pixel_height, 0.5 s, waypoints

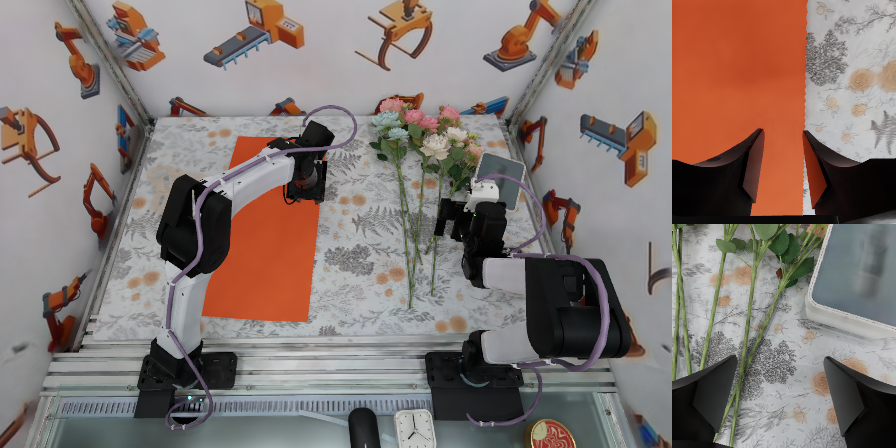R 324 791 471, 11 43 90, 99 -4 -10, 92. L -67 789 529, 3 90 43, 100 1 -8, 40. Camera 852, 1 87 50, 100 -1 0

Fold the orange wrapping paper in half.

R461218061 L318203038502496501499
